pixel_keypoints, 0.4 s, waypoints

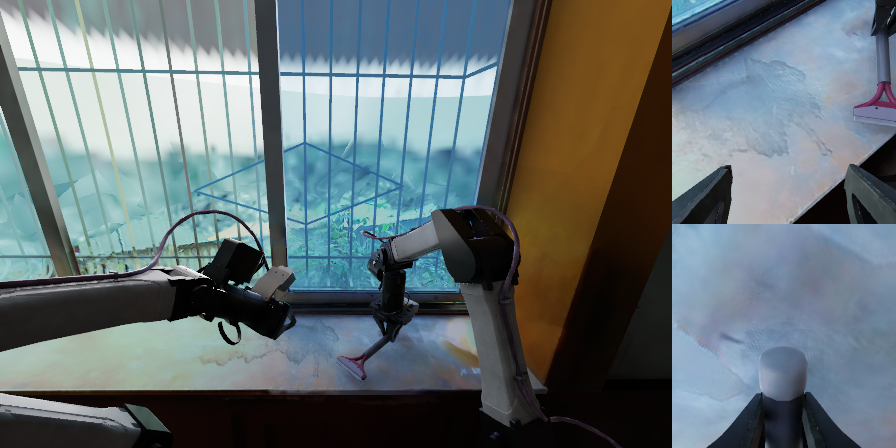R 146 303 737, -1 96 29, 70 21 -68, 17. L -121 203 593, 43 44 79, 81 20 -55, 58. Camera 552, 2 -95 -31

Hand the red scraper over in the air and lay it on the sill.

R508588466505646460510650478 L416646497462674499438655490
